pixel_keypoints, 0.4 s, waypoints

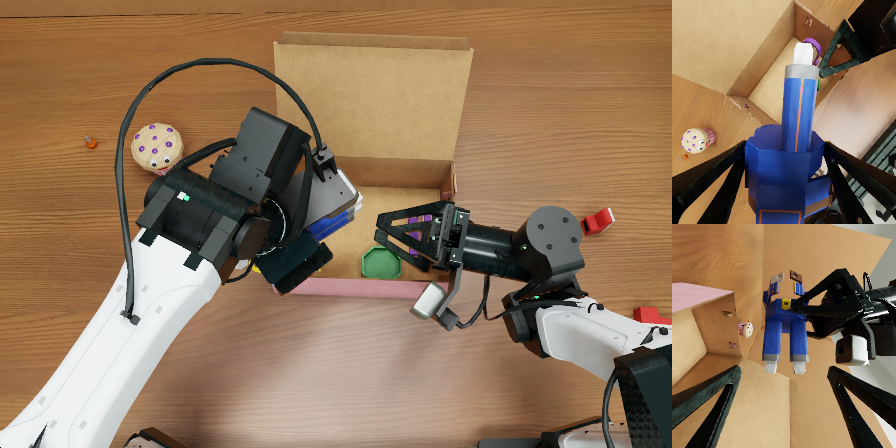R 59 7 738, -98 -20 7, -3 -18 -98, 88. L -51 10 720, 23 7 97, 58 79 -19, 74. Camera 902, 0 -35 -94

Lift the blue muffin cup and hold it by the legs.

R625535501526516504527489499 L420502500470540506444485495
